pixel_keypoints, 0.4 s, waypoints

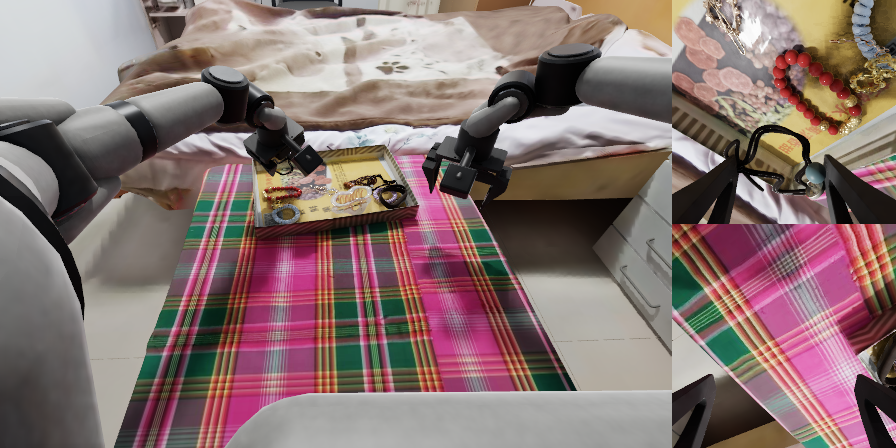R 220 -53 601, 0 71 71, -87 -34 35, 89. L -119 -129 707, -2 43 90, -66 67 -34, 53. Base. Camera 489, 0 -70 -71

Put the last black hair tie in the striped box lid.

R640368500653472498591442502 L436349504439415514449401494 B500500500
